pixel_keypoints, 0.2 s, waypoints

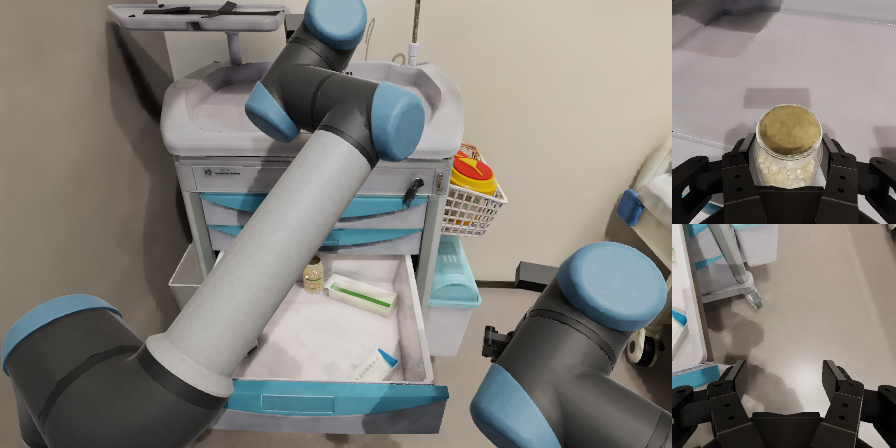R 266 198 594, 12 52 85, 96 16 -24, 60. L -51 -236 790, -18 6 98, 97 -13 19, 47. Camera 1270, 0 -83 -56

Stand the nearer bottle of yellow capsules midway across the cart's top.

R713672500659699499715718501 L482274512480312505467313515
